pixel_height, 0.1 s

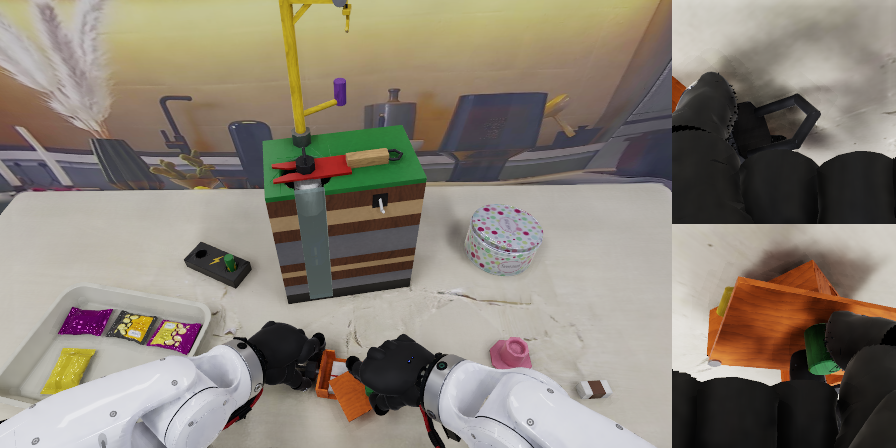R 22 624 245, -44 89 -13, 29 0 -96, 12, tips -24 -133 203, -15 -143 198, -30 -119 117, -5 -123 123, 0 -119 94. L -71 659 292, 49 86 -11, 16 3 99, 25, tips -5 122 219, 0 151 207, -11 112 130, -3 124 111, 16 121 105. Camera 673, -3 72 69, 100 4 0

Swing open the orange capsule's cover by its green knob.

R379389048503483493488t500500500 L308371013500500500475t500500500i500501500
